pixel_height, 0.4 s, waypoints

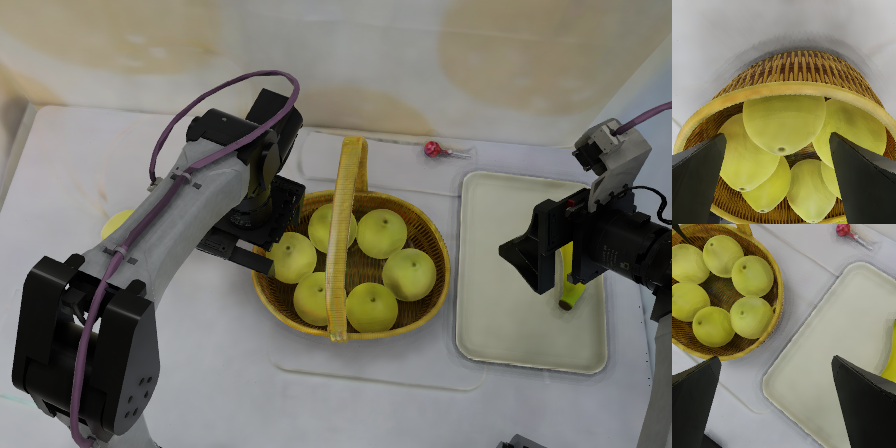R 235 619 261, -51 57 64, 84 19 51, 84. L -66 771 305, -4 100 2, 37 -1 93, 78. Camera 864, 2 92 40, 100 -2 0

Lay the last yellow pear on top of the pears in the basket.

R536233245500500500501 L245227136499565496499
